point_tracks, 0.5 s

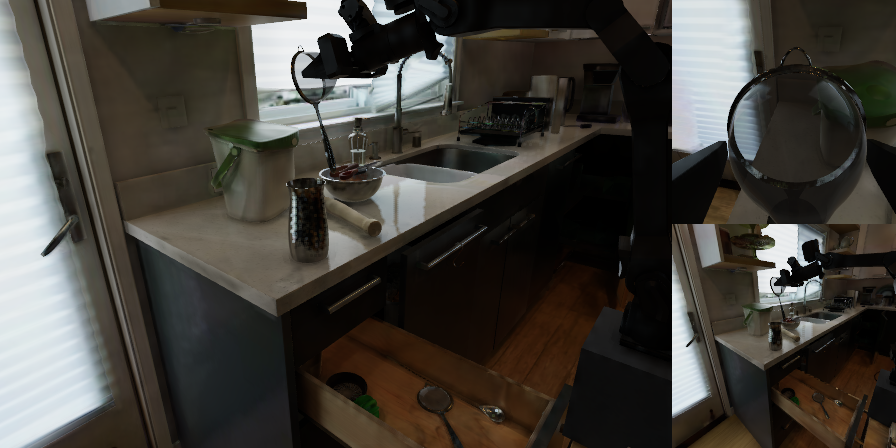R -26 -265 728, -83 14 54, 49 -30 82, 80. Camera 379, -3 -93 -36
0: (381.6, 47.6, 0.663)
1: (305.5, 73.1, 0.687)
2: (335.1, 73.1, 0.769)

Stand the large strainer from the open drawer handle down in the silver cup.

0: (373.7, 65.5, 0.681)
1: (298.5, 80.6, 0.704)
2: (326.6, 79.2, 0.782)
